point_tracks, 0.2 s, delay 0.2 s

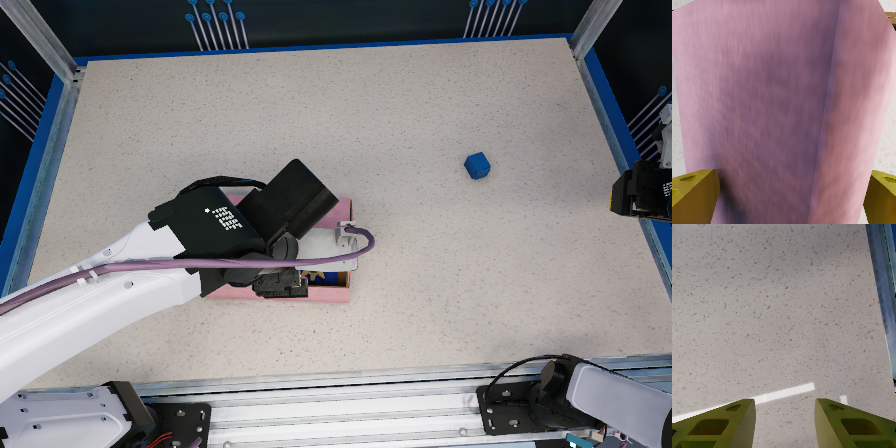R 415 -27 571, 9 13 99, 98 15 -11, 29. L -60 39 597, 16 9 98, 4 99 -10, 70. Camera 696, -1 -42 -91
0: (704.5, 185.0, 0.453)
1: (617.2, 202.0, 0.574)
2: (654.9, 207.3, 0.569)
10: (267.4, 248.7, 0.479)
11: (295.2, 282.5, 0.592)
12: (293.3, 220.4, 0.601)

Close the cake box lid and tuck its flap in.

0: (706.3, 183.1, 0.447)
1: (615.8, 197.7, 0.568)
2: (653.9, 203.2, 0.564)
10: (259.4, 251.1, 0.466)
11: (287.1, 283.2, 0.580)
12: (287.4, 226.7, 0.589)
